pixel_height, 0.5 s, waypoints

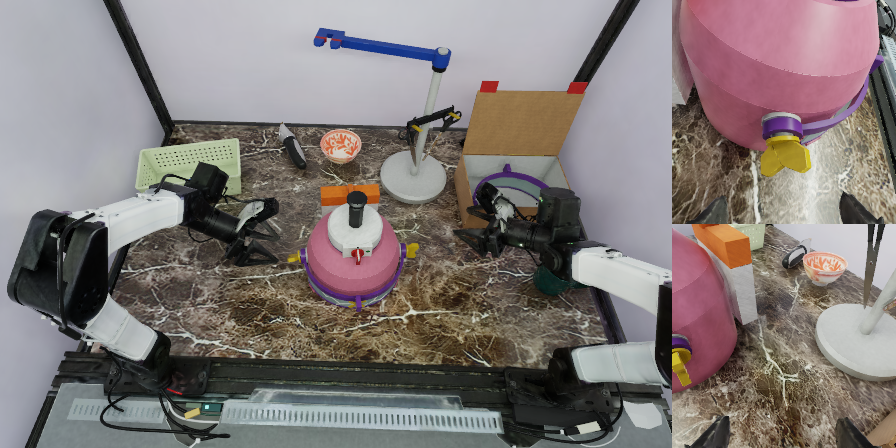R 285 728 502, -74 40 53, 57 -3 82, 64. L -132 744 444, 82 56 -10, 7 -27 -96, 65. Camera 863, 0 83 56, 100 0 0

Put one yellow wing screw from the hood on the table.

R457246120571454479501 L273248119500500500501
